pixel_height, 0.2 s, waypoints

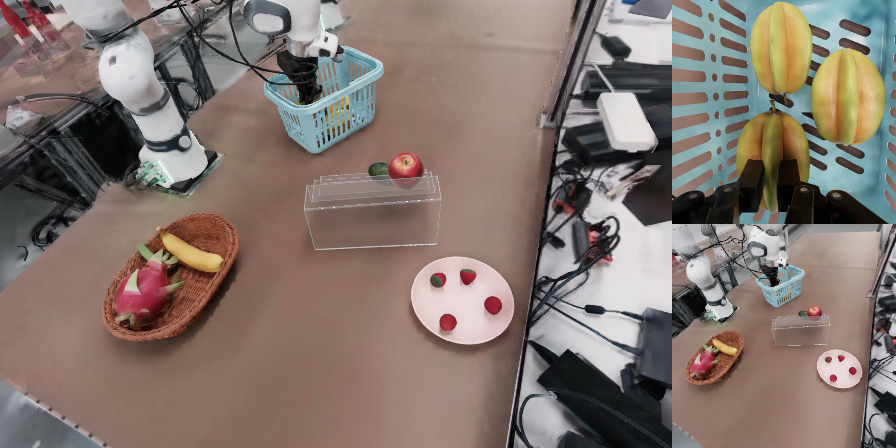R -175 628 1050, -16 97 20, 59 26 -77, 10. Camera 739, -10 75 66, 99 13 0

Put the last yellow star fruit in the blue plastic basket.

R307106097500500500490
